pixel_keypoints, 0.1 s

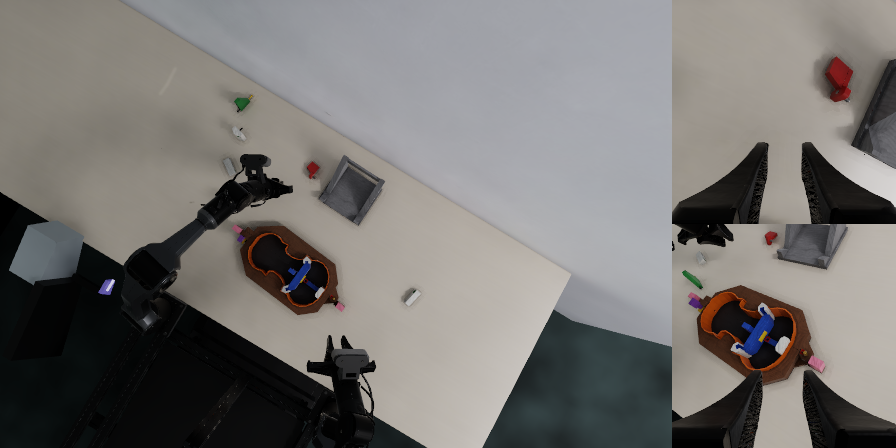R 2 291 1051, -17 -60 78, 96 9 28, 29. L -177 -115 1239, 31 -21 93, 95 7 -30, 26. Camera 1314, -1 -8 -100

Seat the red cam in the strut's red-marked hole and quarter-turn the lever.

R511739500493674500509674498 L430448510458439507441432506
